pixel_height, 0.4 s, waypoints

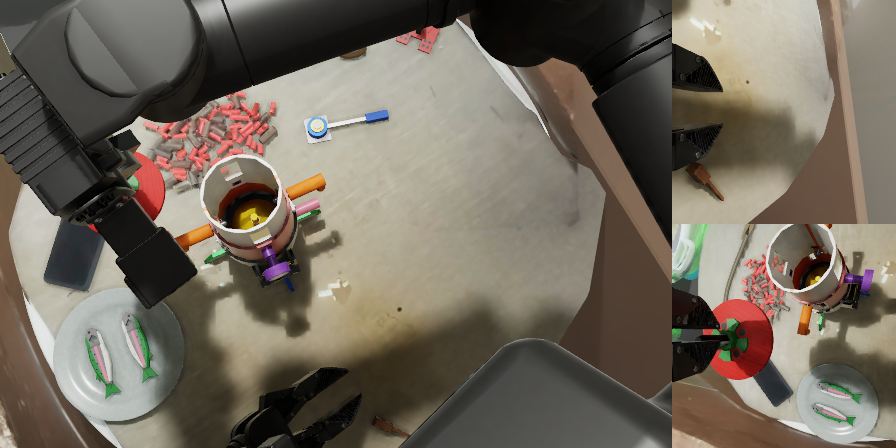R -229 671 193, -15 97 21, -79 1 -61, 12. L 11 932 -10, 70 51 49, 49 15 -86, 32. Camera 1005, 0 98 22, 100 0 0

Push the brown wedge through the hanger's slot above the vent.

R104181334500500500488 L353398061492533506502
